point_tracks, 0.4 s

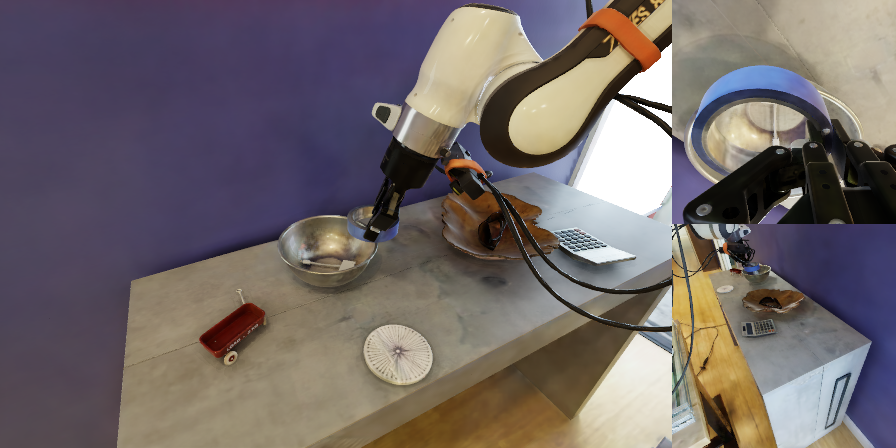R 63 13 568, -33 76 56, -18 53 -83, 13. Camera 446, -1 -84 -54
0: (402.6, 173.0, 0.501)
1: (372.9, 226.6, 0.582)
2: (371.3, 236.8, 0.555)

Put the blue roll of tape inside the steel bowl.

0: (355.2, 175.7, 0.539)
1: (332.4, 229.1, 0.610)
2: (331.8, 235.2, 0.593)
